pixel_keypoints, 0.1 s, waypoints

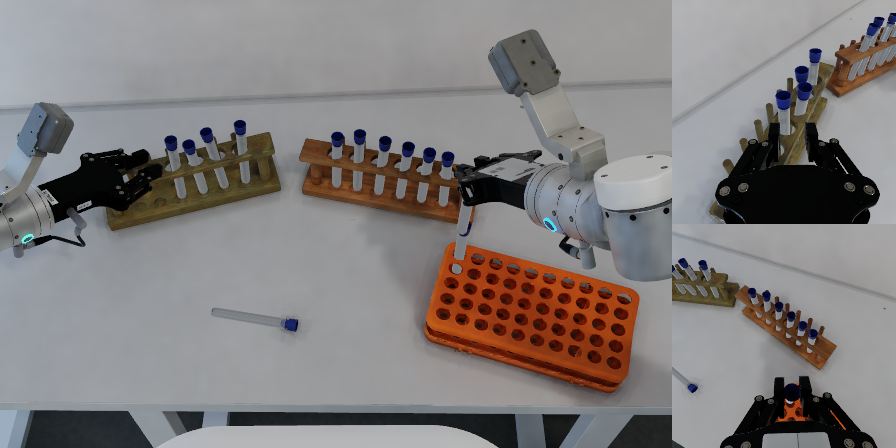R 142 -56 801, -32 -20 92, 90 -38 23, 14. L -237 -74 972, 72 -38 58, 67 60 -44, 23. Camera 878, -3 -56 -83

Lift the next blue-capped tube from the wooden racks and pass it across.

R703446500628424502645413498 L219464505319429504297397506
